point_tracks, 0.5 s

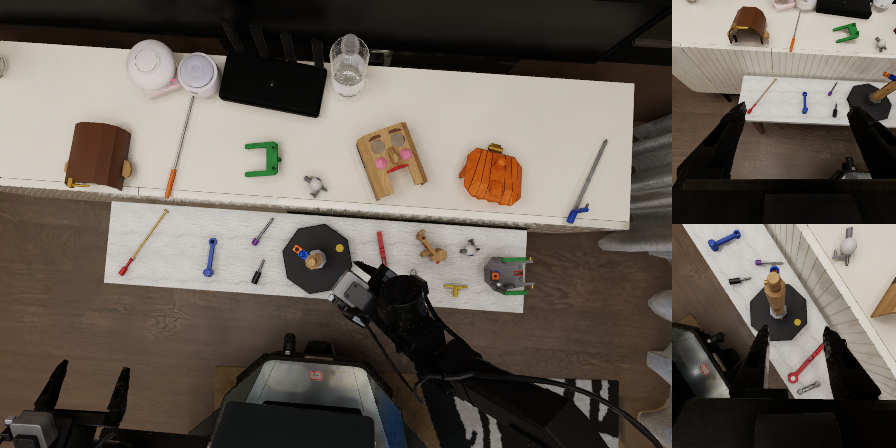R 26 95 737, -55 -41 73, 61 -79 2, 46. L -381 229 659, 6 -87 50, 100 4 -5, 97. Camera 870, -1 -5 -100
0: (394.9, 316.3, 0.649)
1: (339.1, 292.5, 0.736)
2: (362.0, 262.8, 0.737)
10: (66.5, 455.3, 0.600)
11: (131.1, 370.7, 0.656)
12: (59.4, 366.7, 0.662)

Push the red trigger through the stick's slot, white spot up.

0: (377.8, 310.3, 0.673)
1: (325.1, 290.2, 0.760)
2: (346.1, 260.8, 0.761)
10: (66.0, 455.3, 0.598)
11: (130.8, 370.4, 0.654)
12: (58.9, 366.5, 0.660)
